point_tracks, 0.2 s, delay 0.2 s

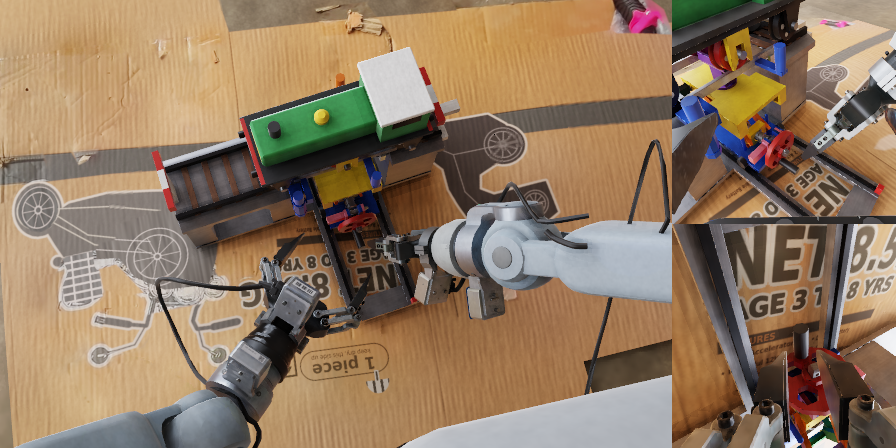R 64 28 1191, -56 -2 83, -82 15 -55, 21. L 2 39 1028, 49 -68 54, 85 51 -14, 101. Camera 1206, 0 -27 -96
0: (429.7, 246.3, 1.091)
1: (388.3, 240.6, 1.202)
2: (367.2, 244.8, 1.179)
10: (289.3, 321.9, 0.963)
11: (376.8, 277.5, 1.019)
12: (298.4, 230.1, 1.036)

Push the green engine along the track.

0: (428.2, 246.8, 1.089)
1: (386.6, 241.2, 1.199)
2: (365.3, 245.5, 1.177)
10: (289.3, 321.9, 0.963)
11: (376.9, 277.7, 1.019)
12: (298.5, 230.2, 1.036)
